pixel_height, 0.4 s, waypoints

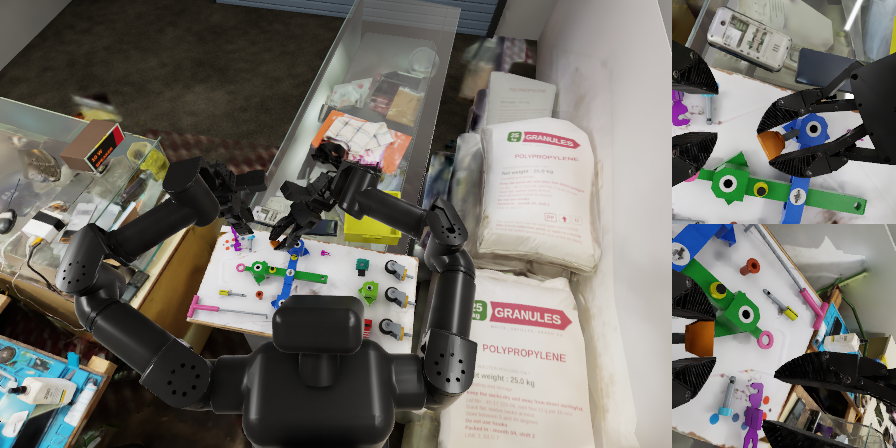R -146 1011 591, -66 66 -36, -44 6 90, 33. L -224 960 619, 27 96 3, 7 1 -100, 34. Camera 1091, 2 84 55, 100 -3 0

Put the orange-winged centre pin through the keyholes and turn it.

R289237124501501511467 L249225132500501500502
